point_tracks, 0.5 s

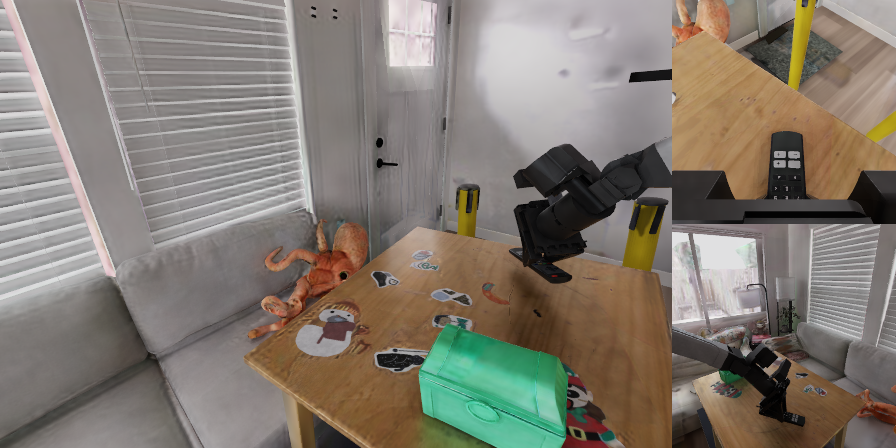R 388 73 615, 10 34 93, 99 -11 -6, 34. Camera 358, -8 -93 -36
0: (573.7, 244.2, 0.503)
1: (522.0, 263.3, 0.617)
2: (550.8, 260.3, 0.613)

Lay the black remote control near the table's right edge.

0: (617.3, 249.2, 0.490)
1: (555.6, 260.9, 0.607)
2: (578.8, 259.5, 0.605)
